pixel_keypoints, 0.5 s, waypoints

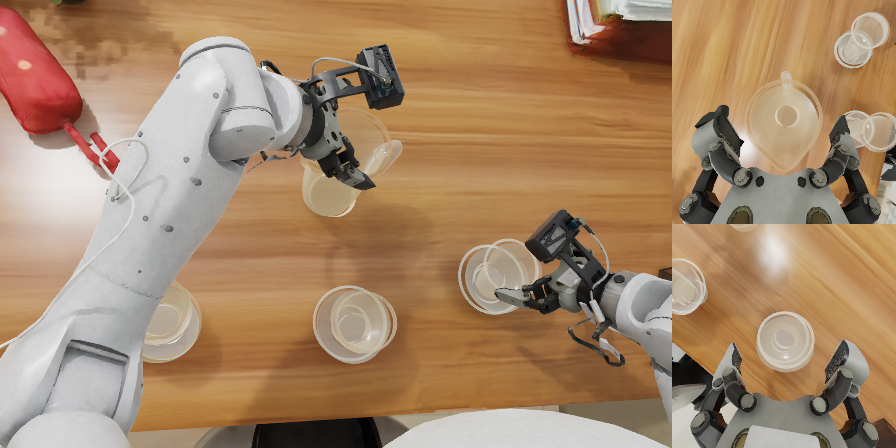R 279 61 831, -56 -23 80, 71 -62 32, 121. L 26 -111 740, 54 3 84, 30 93 -23, 121. Camera 864, 18 -29 -94

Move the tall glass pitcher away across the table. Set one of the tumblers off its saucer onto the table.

R743604539653598542692537527 L462371542524440545502344531
